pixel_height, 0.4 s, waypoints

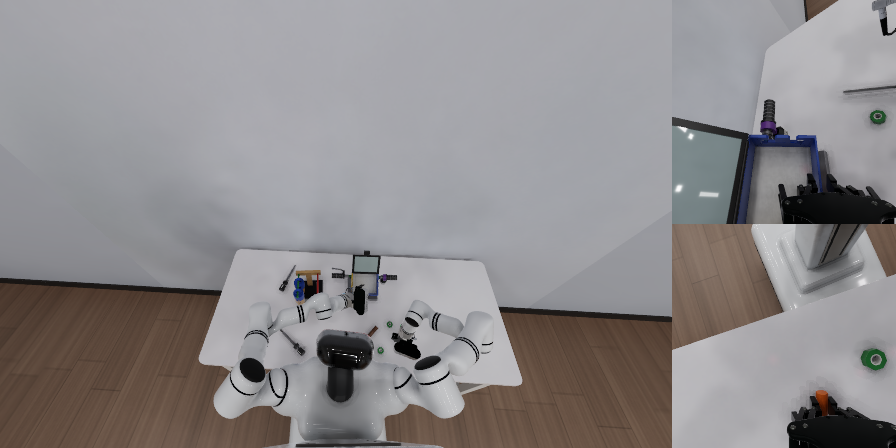R 286 1254 325, 1 100 -4, -93 3 38, 14. L 127 1141 504, 54 71 46, -4 57 -82, 17. Camera 1281, 0 78 63, 100 0 0

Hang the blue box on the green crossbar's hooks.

R399345018499500500486 L362295149500499500501
